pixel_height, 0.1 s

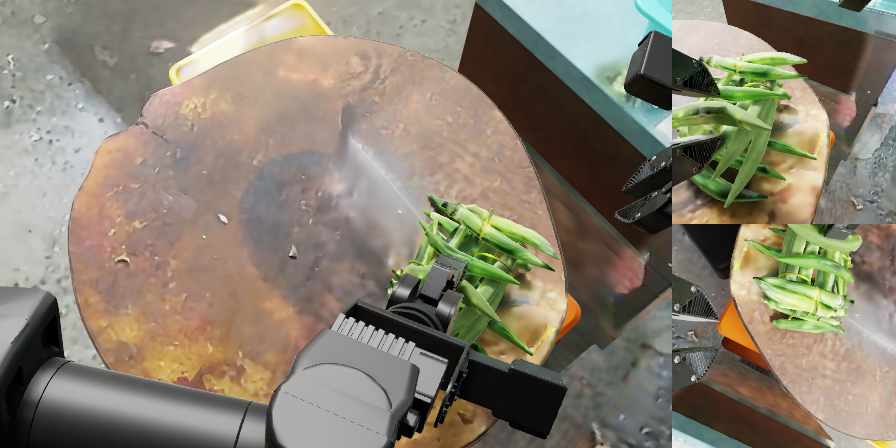R 296 683 324, -24 97 10, 38 0 93, 25. L 109 731 244, 32 80 51, -29 59 -75, 37. Camera 957, 0 92 40, 100 0 0

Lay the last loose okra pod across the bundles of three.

R637199273500500500501 L431297247497497501502
